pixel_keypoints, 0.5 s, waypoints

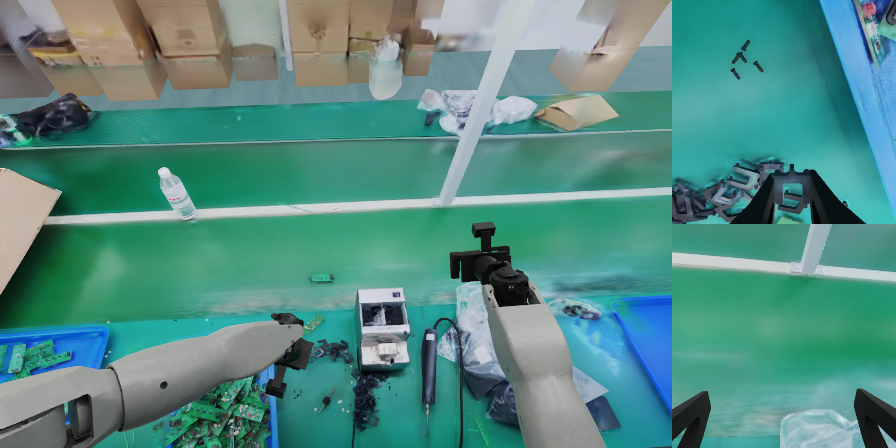R 342 76 841, 4 -25 97, 99 -11 -7, 89. L -115 362 880, -3 62 79, -96 -22 14, 21. Base. Camera 979, 0 -60 -80

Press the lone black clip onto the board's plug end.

L459649541458669539467678535 B500500500
